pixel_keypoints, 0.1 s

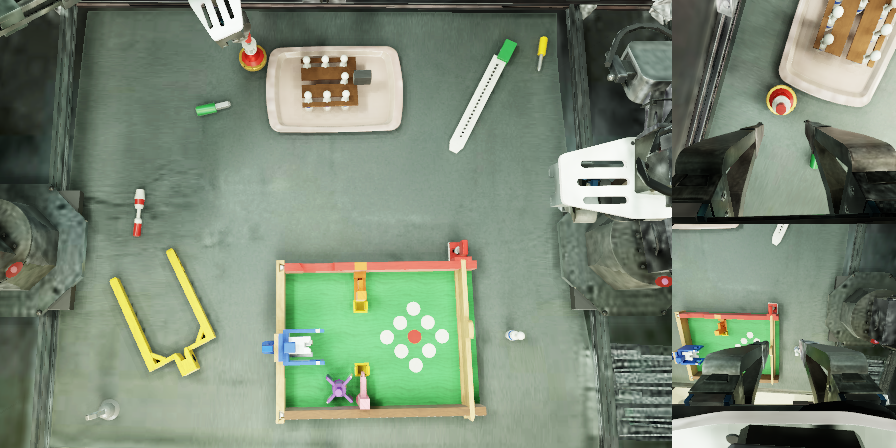R 249 -23 548, -8 8 99, 100 -2 8, 29. L -146 -294 794, 21 11 97, 34 92 -18, 35. Camera 858, 2 -18 -98

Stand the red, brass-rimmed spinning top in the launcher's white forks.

R858424482754473486806472481 L364140500409225500395173500
